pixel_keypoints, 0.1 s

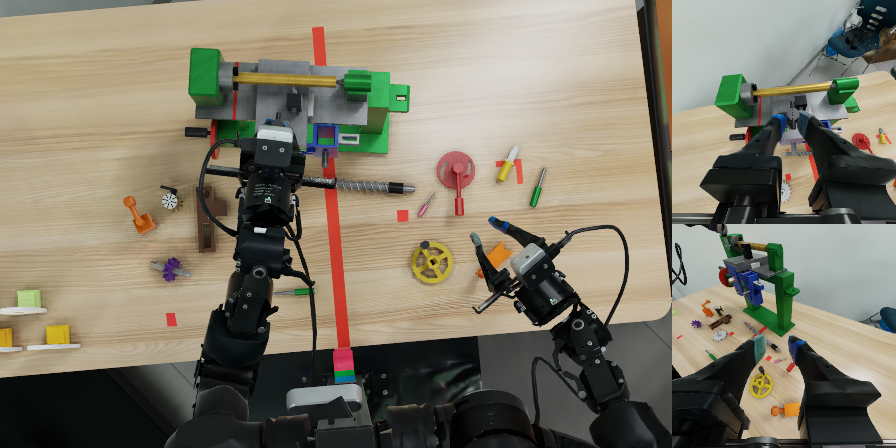R 207 7 1248, -61 -72 32, 78 -63 6, 26. L -78 -129 1174, 6 -83 55, 99 12 7, 13. Camera 1470, 0 -8 -100

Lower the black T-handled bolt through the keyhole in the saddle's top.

R704602500633524500660490500 L429455499444348501429346502
